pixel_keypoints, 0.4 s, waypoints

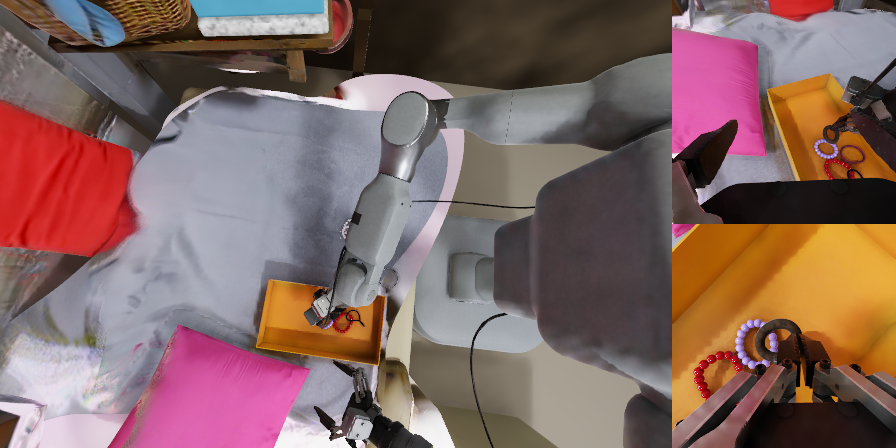R -62 271 835, -35 43 83, -58 -79 17, 7. L -28 367 615, -73 -22 65, 41 -90 16, 100. Camera 915, 0 -21 -98

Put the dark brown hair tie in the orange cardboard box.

R494618507486638504477619508
